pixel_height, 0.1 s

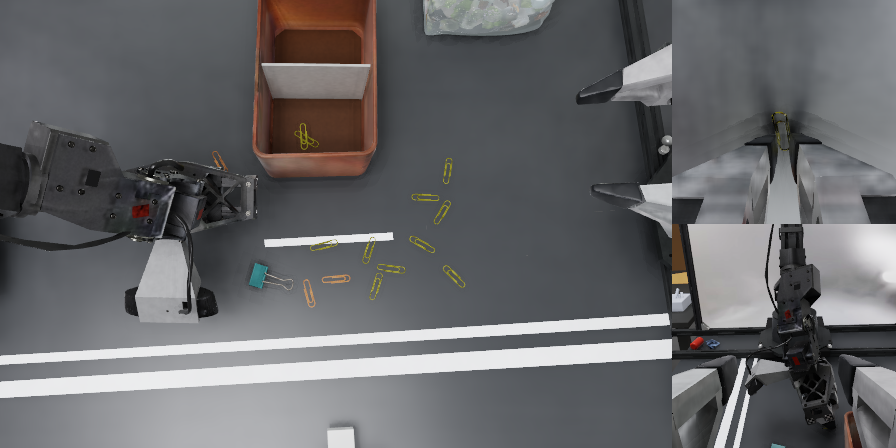R 177 385 139, -100 -7 -6, -6 1 100, 57. L -149 701 188, 0 95 31, -100 0 2, 6. Camera 714, 1 98 21, 100 -1 0

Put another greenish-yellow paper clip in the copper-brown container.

R601141329500500500500 L193195029499500500494
